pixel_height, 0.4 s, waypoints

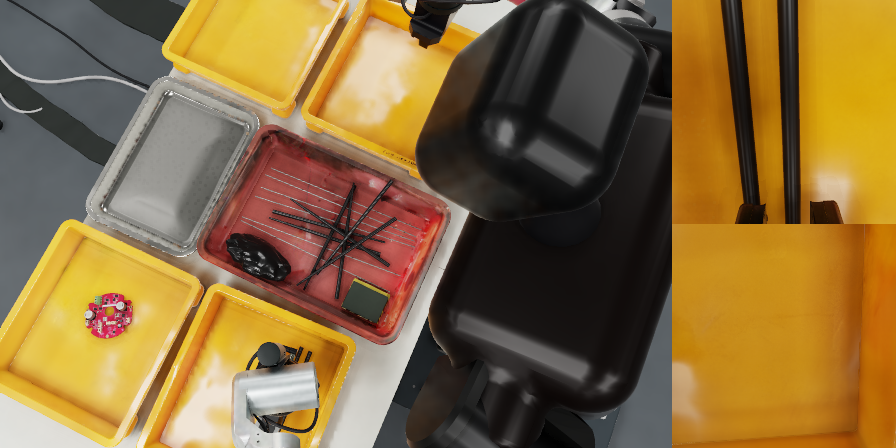R 187 948 606, 2 100 2, 50 -3 87, 45. L -90 1073 -57, 0 100 0, -93 0 38, 17. Camera 1104, 0 97 22, 100 0 0

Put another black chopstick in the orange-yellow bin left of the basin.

L293369101500506500499
